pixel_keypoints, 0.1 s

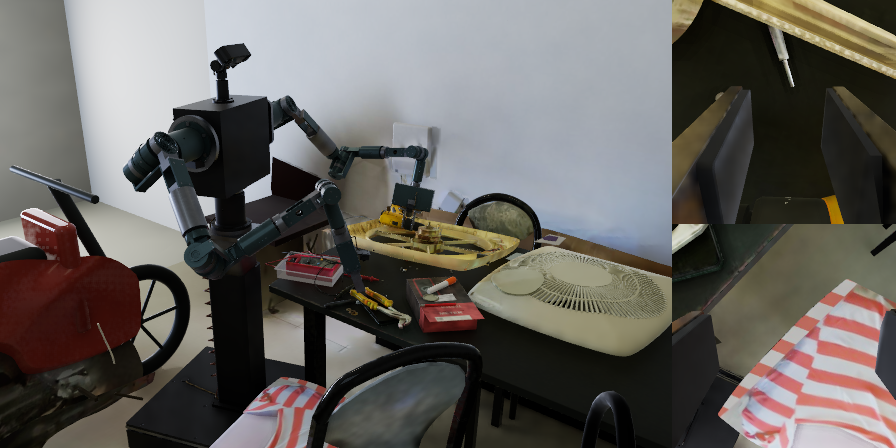R 60 157 1633, 32 88 35, 10 34 -93, 59. L 278 5 2342, -18 97 15, -95 -21 23, 26. Camera 897, 0 -94 -34

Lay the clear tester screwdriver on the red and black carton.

R508529500520578498524595502 L575467502565510502574513503
